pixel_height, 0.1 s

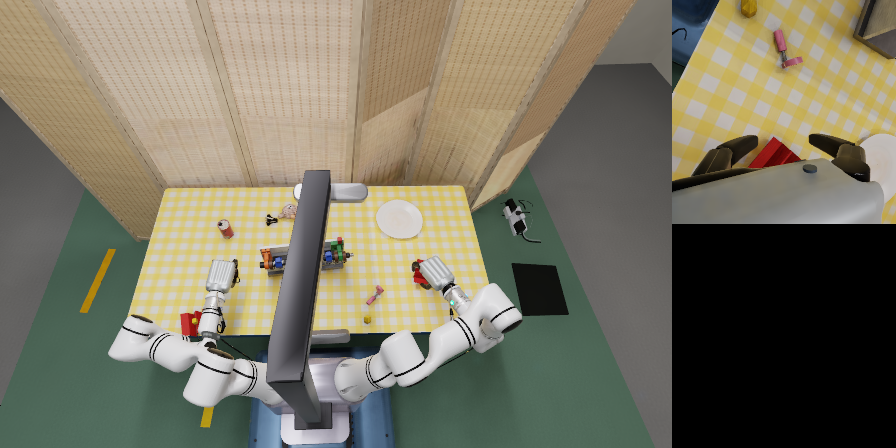R 299 1173 517, -33 93 17, -45 -32 84, 47, tips -7 66 135, -6 133 142, -14 89 85, -32 88 81, -51 93 79. L -354 1195 538, 25 88 41, 7 -44 89, 33, tips 13 68 134, 16 124 141, 20 86 84, 37 87 77, 56 94 73. Camera 1365, 1 85 53, 100 -1 0

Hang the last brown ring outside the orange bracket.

R418277193500500500505t500500500i500500500m500500500 L240270185519497500467t500500500m500500500
